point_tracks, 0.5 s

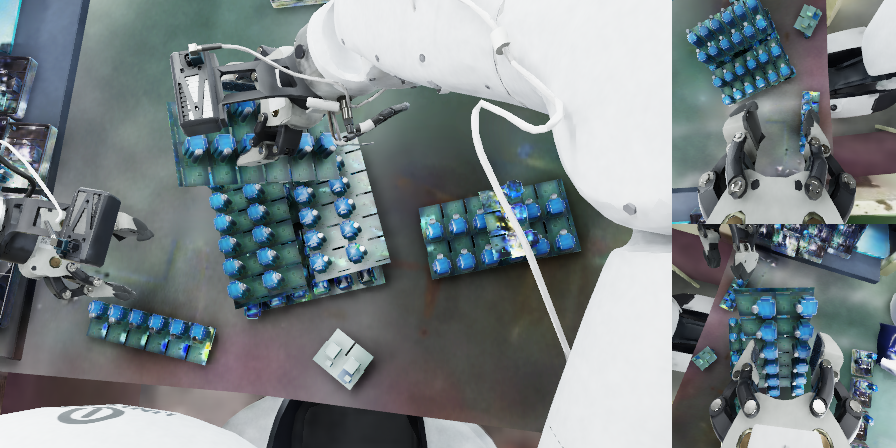R -101 -103 701, -64 26 73, -18 -97 18, 75. L -226 44 745, 74 26 62, -18 96 -20, 55. Camera 843, -17 -26 -95
0: (308.7, 78.4, 0.614)
1: (246.5, 169.4, 0.693)
2: (232.1, 83.7, 0.710)
10: (22.0, 236.1, 0.671)
11: (124.9, 296.7, 0.738)
12: (141.1, 230.9, 0.753)

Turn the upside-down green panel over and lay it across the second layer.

0: (272.8, 89.1, 0.641)
1: (247.4, 163.6, 0.740)
2: (238.0, 118.8, 0.753)
10: (37.7, 272.8, 0.686)
11: (115.5, 334.1, 0.771)
12: (135.5, 272.5, 0.790)
